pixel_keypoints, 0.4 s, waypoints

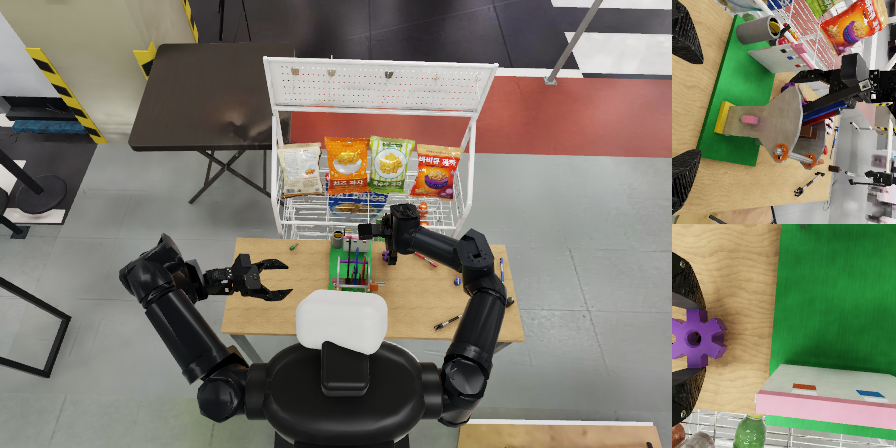R 194 117 1469, -1 50 86, -5 -86 50, 50. L -143 176 1285, 85 3 53, 27 84 -48, 79. Camera 1347, 1 -50 -86

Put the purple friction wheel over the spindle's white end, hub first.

R562516465555545473554536459 L420584500459605498453559502
